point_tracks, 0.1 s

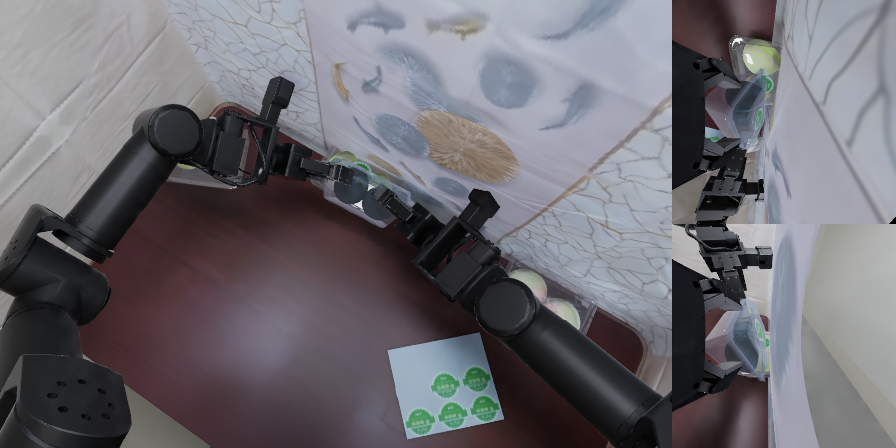R 96 -38 880, -46 -50 73, 58 45 68, 80. L 4 -84 894, 84 20 51, 49 12 -86, 79. Camera 980, 0 -34 -94
0: (432.0, 238.0, 0.792)
1: (375.6, 188.1, 0.846)
2: (404.6, 215.4, 0.913)
10: (277.7, 158.9, 0.833)
11: (352.8, 177.8, 0.851)
12: (325.2, 175.5, 0.937)

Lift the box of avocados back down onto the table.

0: (427.4, 236.6, 0.780)
1: (369.8, 186.9, 0.834)
2: (398.5, 213.5, 0.900)
10: (280.7, 159.9, 0.822)
11: (356.6, 179.7, 0.837)
12: (330.0, 177.9, 0.922)
